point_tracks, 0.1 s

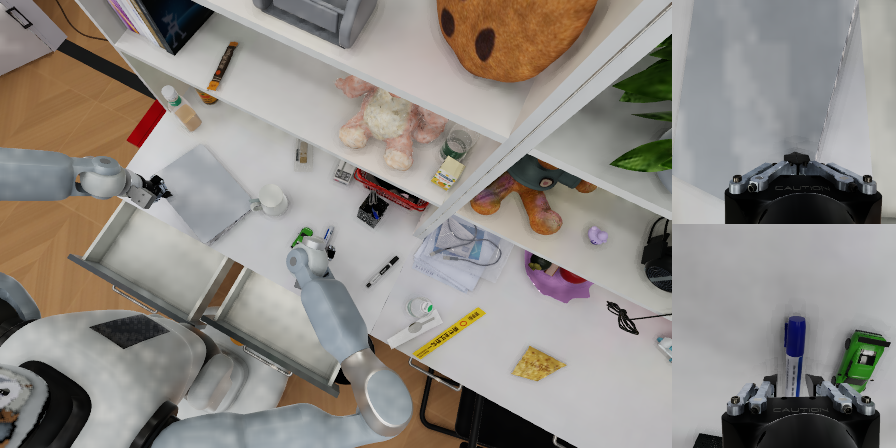R -36 67 1162, 12 -9 99, -93 -35 8, 33. L -537 -95 1172, 10 5 99, -55 84 1, 0. Camera 1167, 0 -24 -97
0: (318.7, 250.7, 1.043)
1: (332.5, 247.7, 1.159)
2: (317.1, 241.8, 1.164)
10: (147.8, 189.3, 1.053)
11: (169.0, 197.2, 1.172)
12: (172.4, 192.1, 1.172)

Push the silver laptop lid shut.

0: (318.6, 250.4, 1.045)
1: (332.5, 247.4, 1.162)
2: (316.9, 241.6, 1.166)
10: (148.5, 190.5, 1.061)
11: (169.4, 198.4, 1.180)
12: (172.7, 193.3, 1.180)
